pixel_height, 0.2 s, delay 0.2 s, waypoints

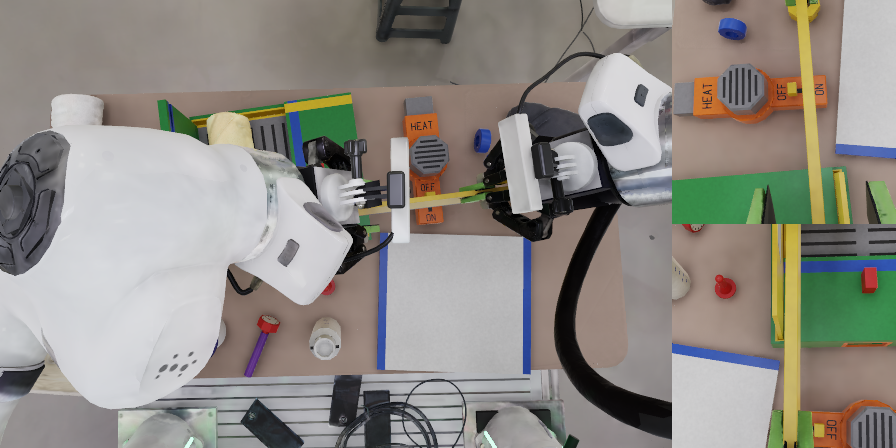R 164 493 64, -53 84 -8, -15 -1 99, 7. L 31 478 46, 55 83 8, 13 1 -99, 49. Camera 845, -1 100 6, 100 1 0

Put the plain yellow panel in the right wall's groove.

R473194353500500500493 L369207361499498501501
